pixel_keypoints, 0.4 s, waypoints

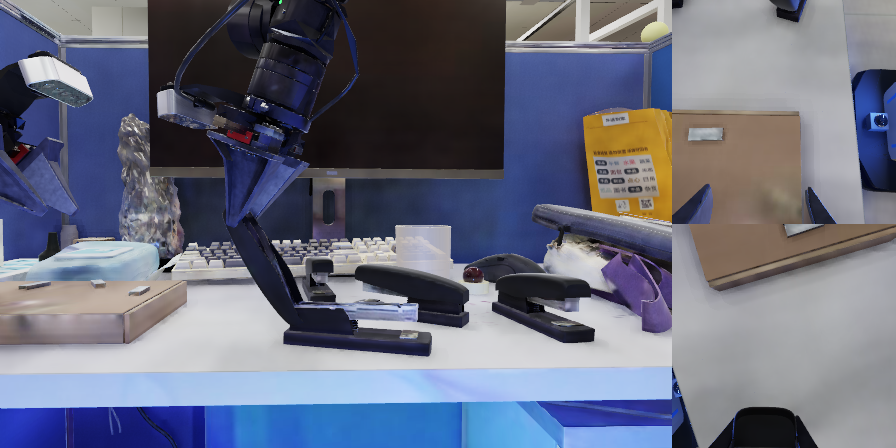R -84 -9 402, -35 93 12, 24 -4 97, 27. L -255 -16 397, 71 71 3, 3 2 -100, 46. Camera 117, 0 -100 -4

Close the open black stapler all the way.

R487291476418473519427474455 L129330500190472494238474506
